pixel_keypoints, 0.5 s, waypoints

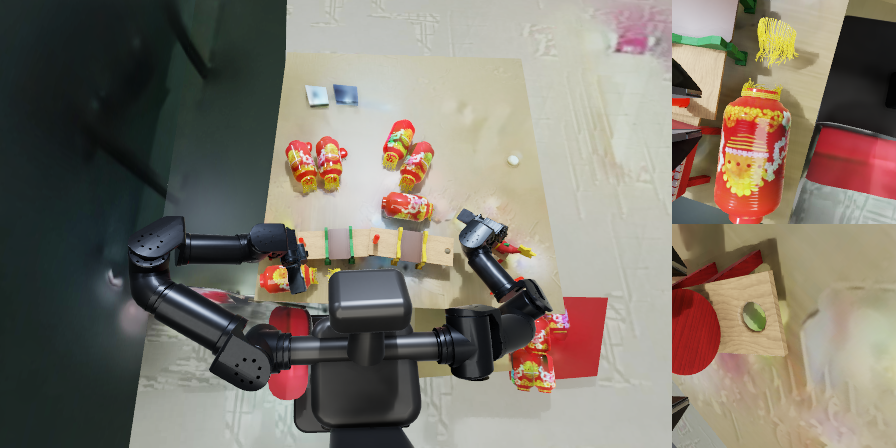R 623 68 1246, 53 29 80, 58 -81 -10, 84. L -133 130 1104, 1 32 95, -98 21 -6, 25. Camera 1326, -1 -32 -95

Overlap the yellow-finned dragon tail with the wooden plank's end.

R654515503654537502664517505 L457544500454558500469553500
